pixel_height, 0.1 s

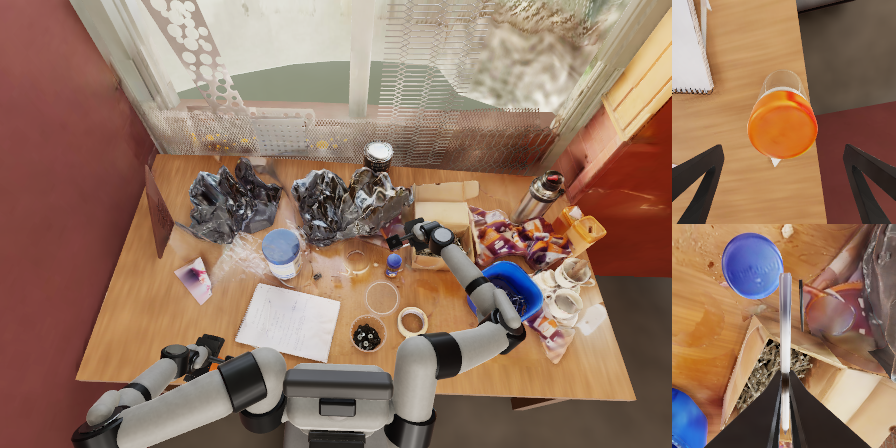R 259 1150 618, -2 98 19, -33 -19 92, 5. L -379 1186 229, -1 100 0, -24 0 -97, 89. Camera 1335, 0 86 52, 100 1 0

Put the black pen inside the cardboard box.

R422240176501508500495 L211364149500500500500
